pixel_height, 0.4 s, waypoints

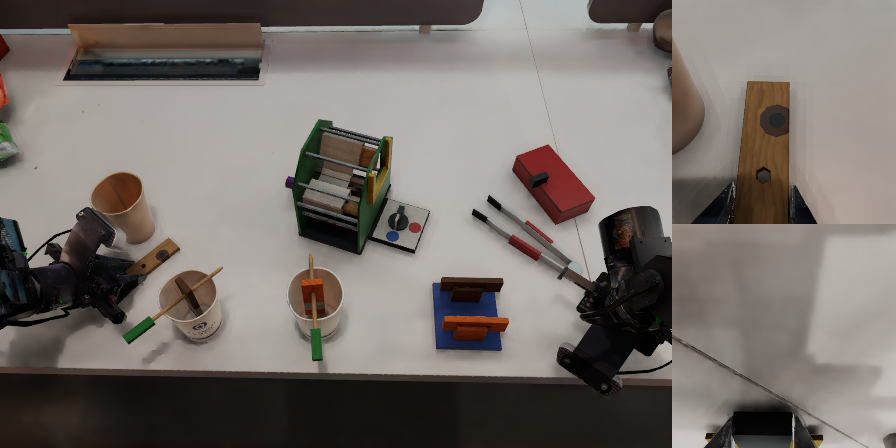R 346 697 324, 26 92 30, -74 -1 67, 25. L -318 700 408, 53 64 55, 73 -1 -69, 25. Camera 711, -3 82 57, 100 4 0

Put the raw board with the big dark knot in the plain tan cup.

R579263096489526545475 L103244114504538535475
